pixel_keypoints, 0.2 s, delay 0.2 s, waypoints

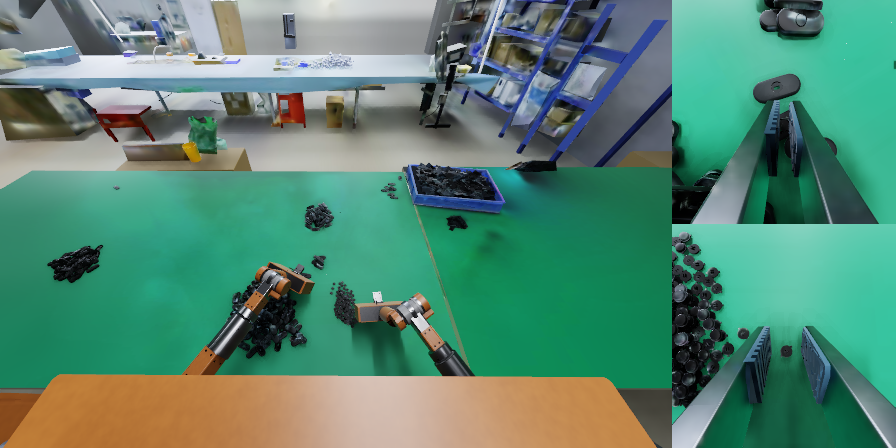R 139 301 830, -3 24 97, 100 -5 5, 24. L -134 222 910, 25 28 93, 87 37 -34, 7. Base. Camera 835, 0 -69 -72

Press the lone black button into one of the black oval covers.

R545630500533624500543622500 L454580500468584502465582498 B500500500
